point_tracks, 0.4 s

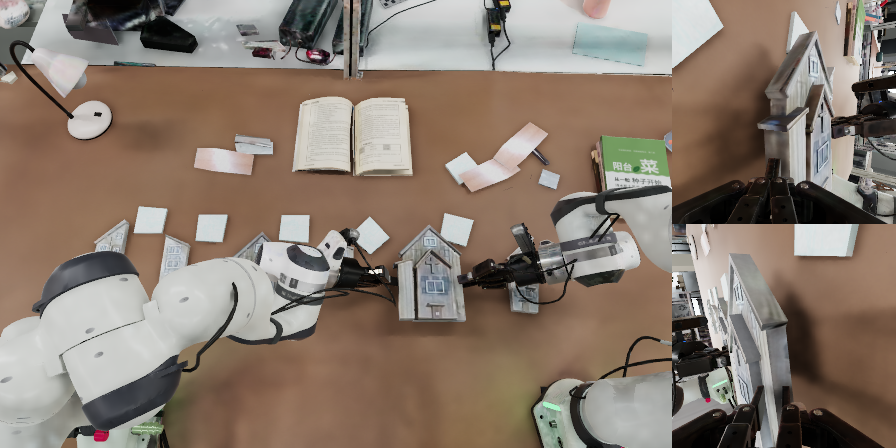R 314 139 1074, -85 25 46, 52 44 73, 19. L 139 141 1081, 87 19 46, 50 -33 -80, 0. Camera 1129, -1 -38 -93
0: (516.1, 270.9, 1.019)
1: (462.4, 278.1, 1.059)
2: (467.3, 283.6, 1.088)
10: (351.1, 274.7, 1.026)
11: (395.2, 280.5, 1.073)
12: (390.3, 282.4, 1.089)

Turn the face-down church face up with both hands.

0: (503.2, 271.2, 1.029)
1: (453.7, 282.7, 1.090)
2: (462.0, 287.0, 1.114)
10: (364.2, 275.6, 1.031)
11: (400.3, 283.9, 1.100)
12: (394.1, 285.4, 1.113)
